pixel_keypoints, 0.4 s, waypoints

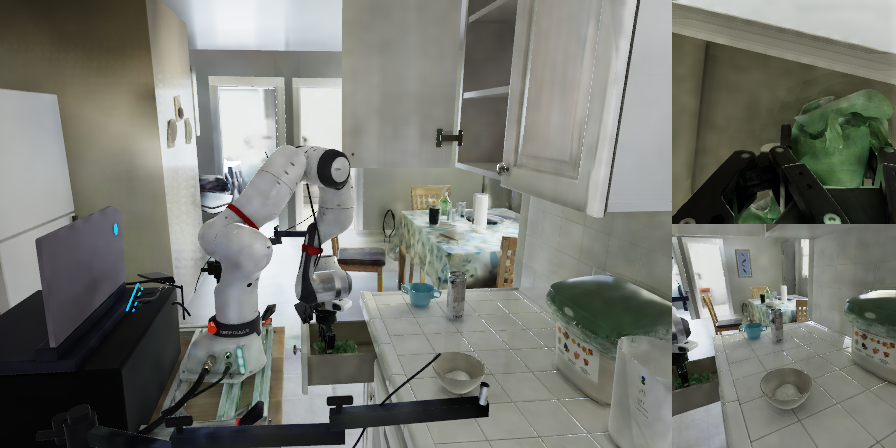R -33 449 1471, 1 99 15, -29 -14 95, 44. Camera 646, 0 -97 -24

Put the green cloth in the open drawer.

R491644501494697506490687499
